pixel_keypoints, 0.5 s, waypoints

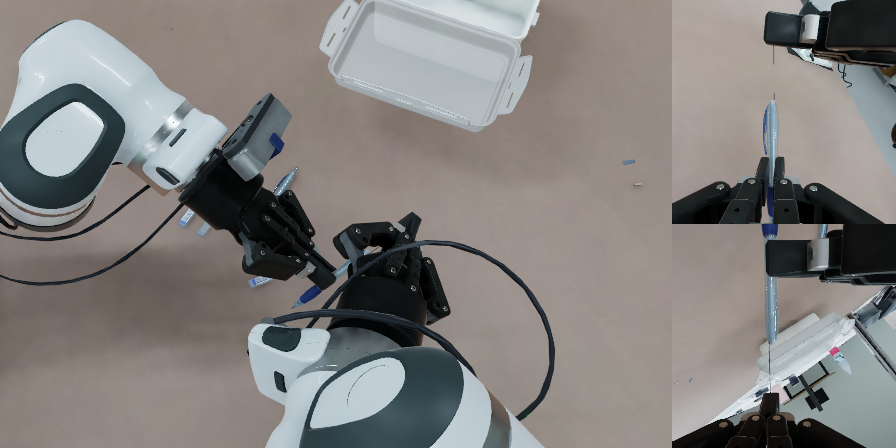R 70 3 662, 27 -60 76, -72 -64 -25, 1. L -14 54 723, 72 64 26, -19 55 -82, 8. Camera 799, 1 -43 -90

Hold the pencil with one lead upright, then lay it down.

R539633505572514503560497505 L402466500484585503489566497
